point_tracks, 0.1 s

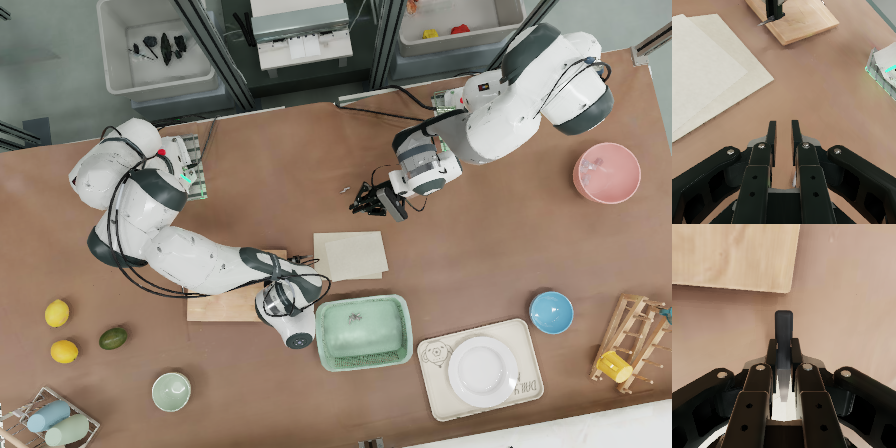R -128 119 1311, -10 -50 86, -13 -85 -51, 12. L 59 -51 1287, -79 35 50, -58 -68 -45, 16. Camera 1380, 0 -8 -100
0: (297.4, 283.5, 1.208)
1: (297.7, 264.4, 1.319)
2: (295.8, 256.4, 1.303)
10: (386.6, 193.7, 1.227)
11: (351.3, 204.3, 1.279)
12: (357.6, 212.1, 1.295)

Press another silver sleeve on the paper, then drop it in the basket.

0: (297.4, 283.5, 1.208)
1: (297.3, 262.9, 1.316)
2: (296.2, 257.9, 1.306)
10: (389.1, 184.9, 1.236)
11: (353.9, 195.1, 1.288)
12: (359.5, 204.1, 1.298)
